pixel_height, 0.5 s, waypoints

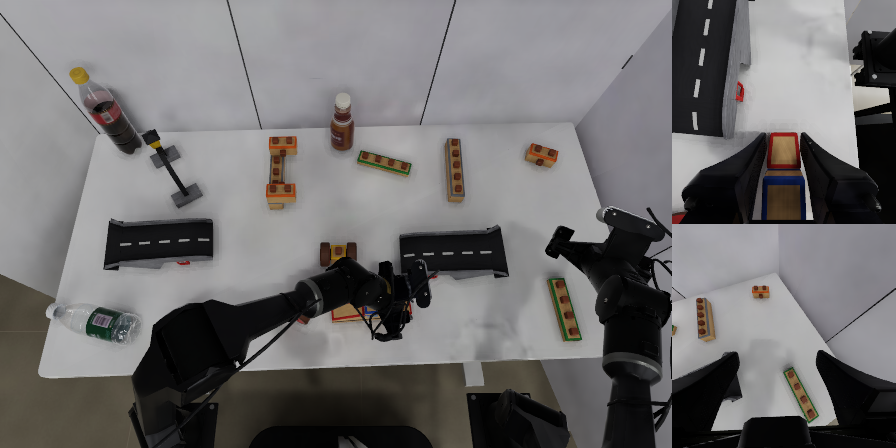R 441 672 281, 29 69 66, 91 1 -41, 99. L 137 820 210, 50 86 4, 8 0 -100, 40. Camera 852, 0 90 43, 100 0 0

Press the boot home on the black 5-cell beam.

R589245180500500500501 L405301067497493502479
